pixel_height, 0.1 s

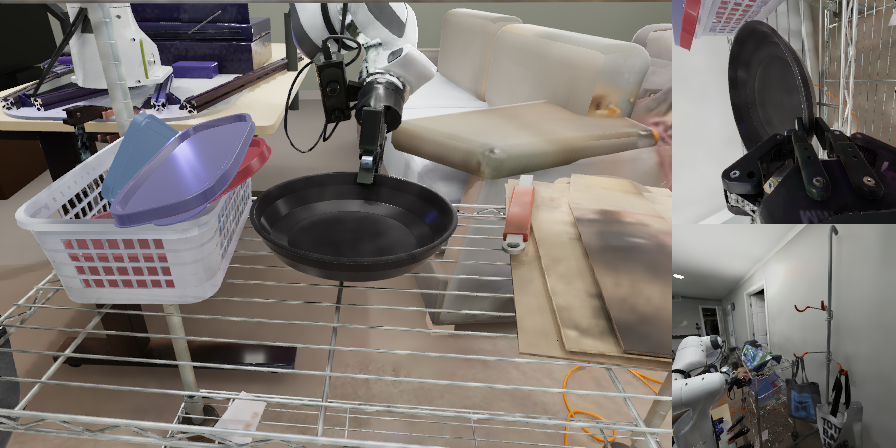R 45 251 575, -19 57 -80, 11 82 55, 17. Camera 285, 0 49 87, 100 -1 0

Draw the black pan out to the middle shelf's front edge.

R363181033499500500497
